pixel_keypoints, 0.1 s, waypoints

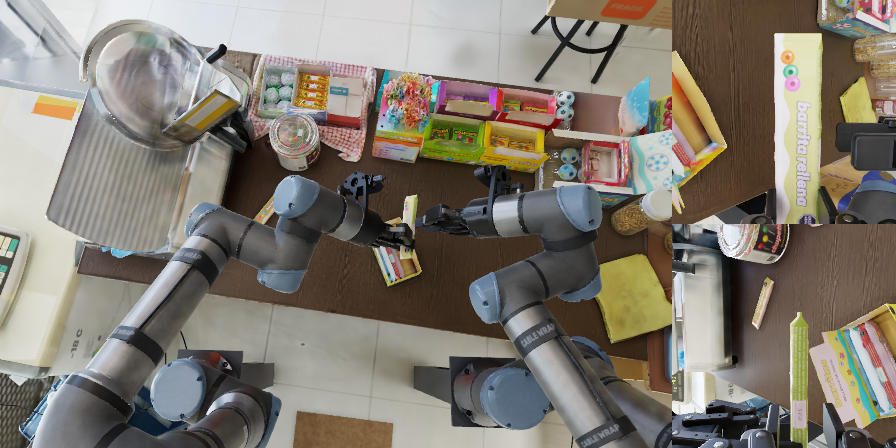R 185 2 968, -69 10 71, 71 29 65, 33. L 143 42 981, 70 29 65, 70 -11 -70, 30. Camera 1203, -1 -28 -96

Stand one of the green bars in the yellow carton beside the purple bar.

R641492500582497502595506498 L538503484579527495572529473
